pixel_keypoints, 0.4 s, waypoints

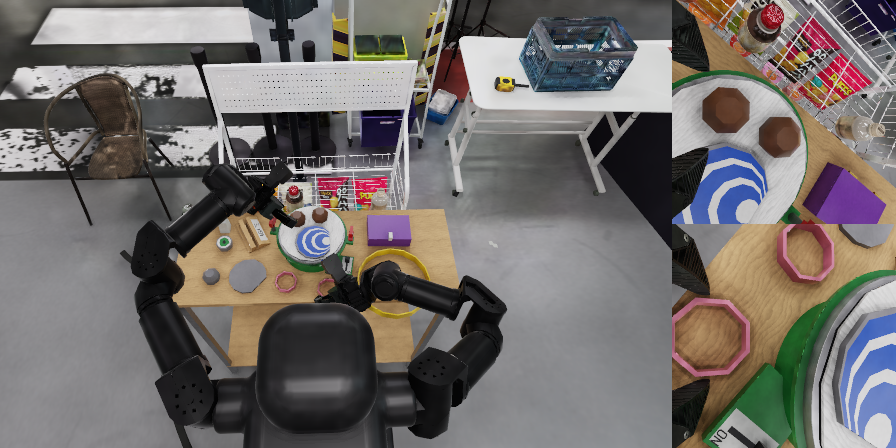R -23 218 1356, -33 10 94, 80 -50 33, 76. L -150 -30 1342, 39 22 90, 61 67 -43, 70. Camera 1361, 1 -55 -84

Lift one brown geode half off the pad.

R515602467489606471517581471 L435472500461498502448474498
